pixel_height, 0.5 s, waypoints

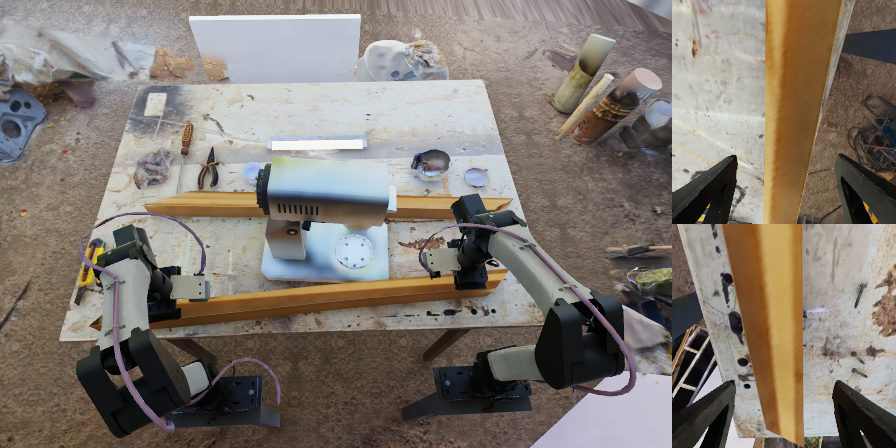R 302 858 350, 3 100 3, -3 -3 100, 64. L -368 857 278, -1 100 3, 18 3 -98, 65. Camera 976, 0 87 49, 100 -1 0

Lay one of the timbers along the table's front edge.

R452285057495490501499 L185311058496510498499
